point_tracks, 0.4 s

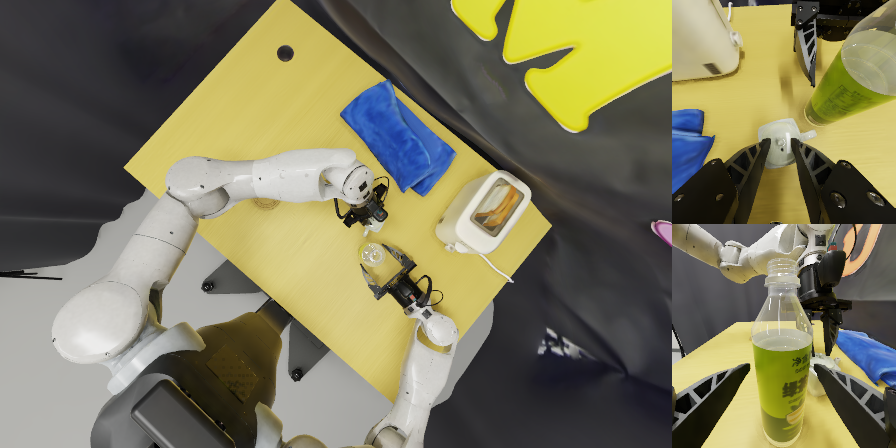R 108 97 795, -66 -72 20, 74 -67 4, 82. L 109 -18 814, 33 38 86, -71 70 -4, 27. Camera 905, 0 -6 -100
0: (403.0, 289.7, 0.772)
1: (360.3, 269.6, 0.793)
2: (386.5, 245.7, 0.797)
10: (362.7, 199.1, 0.711)
11: (367.3, 223.3, 0.813)
12: (378.4, 212.2, 0.815)

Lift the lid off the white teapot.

0: (400.5, 287.2, 0.773)
1: (358.7, 266.4, 0.795)
2: (383.3, 244.1, 0.798)
10: (363.0, 200.1, 0.715)
11: (367.6, 224.0, 0.817)
12: (378.6, 213.0, 0.819)
